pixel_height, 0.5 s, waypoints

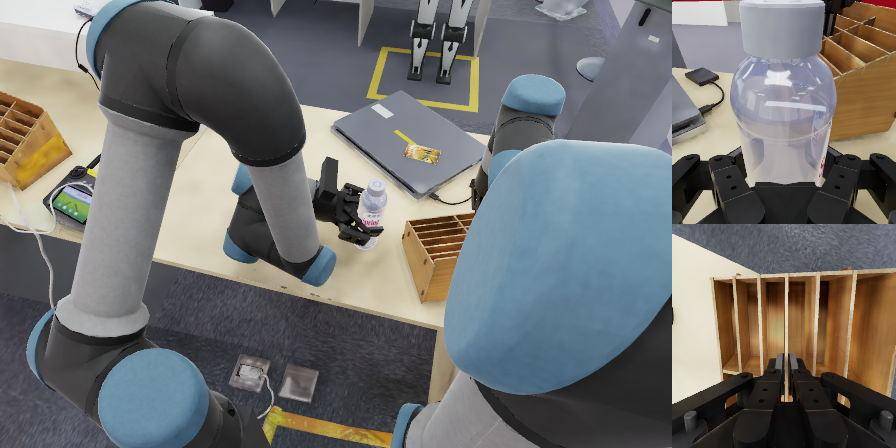R 271 625 508, 0 100 0, 15 0 -99, 4. L 90 685 575, 91 42 -4, -5 0 -100, 41. Camera 753, 0 77 64, 100 0 0

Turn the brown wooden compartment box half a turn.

R480232119500502500496 L378222066500500500461
